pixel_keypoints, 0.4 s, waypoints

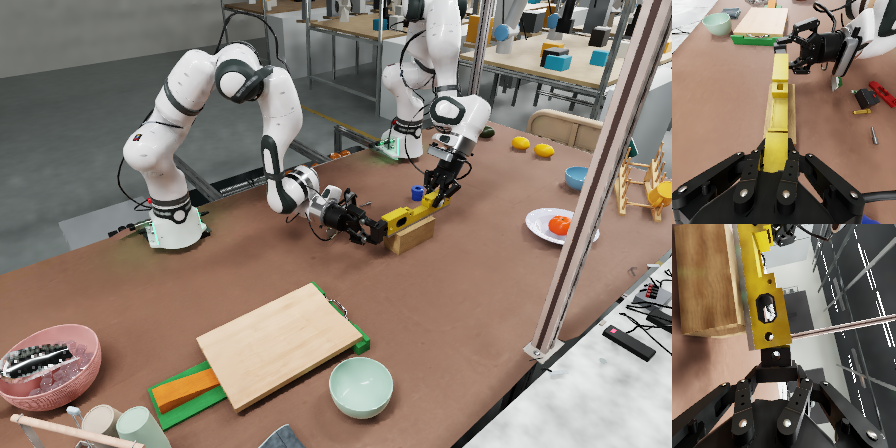R 117 28 1324, 79 33 -52, -12 -75 -65, 61. L 309 -72 1451, -43 89 15, -63 -42 66, 33. Camera 857, -1 -84 -55

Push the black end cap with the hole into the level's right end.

R509493507541523496540507516 L611417500592465493597469508
